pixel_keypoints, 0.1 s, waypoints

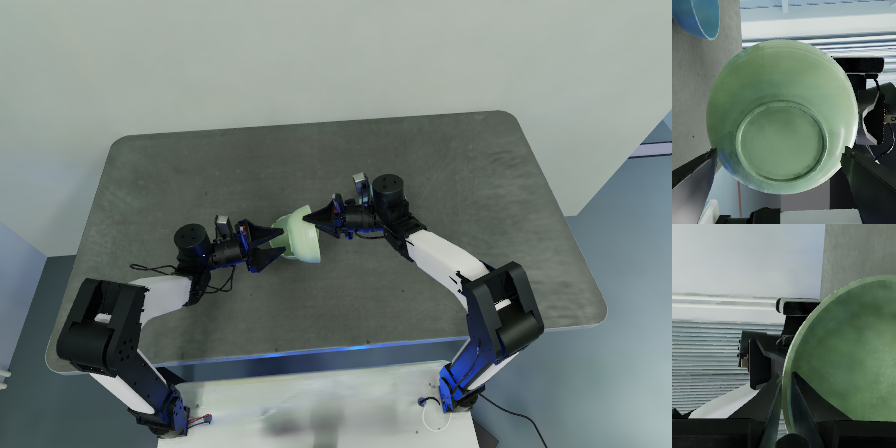R -59 -9 839, -98 2 19, 18 50 85, 4. L -125 39 880, 96 -22 18, 3 -54 -84, 77. Camera 948, -1 -54 -84

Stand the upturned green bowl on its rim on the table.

R528492500471490504474497497 L393542506445508506449539499
